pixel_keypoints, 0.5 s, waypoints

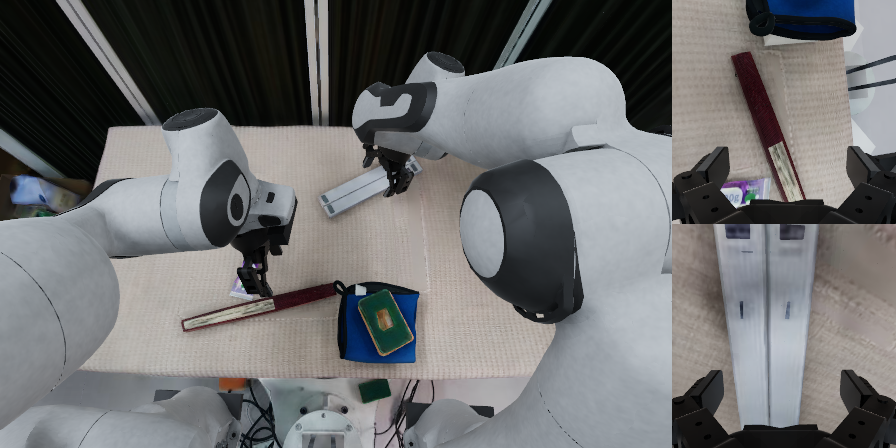R 98 -106 914, -26 51 82, 51 80 -33, 85. L -118 88 709, 19 67 72, -10 74 -66, 85. Camera 857, 1 -36 -93

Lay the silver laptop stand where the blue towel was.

R560377502526401501550455500 L414508500430610497442536502
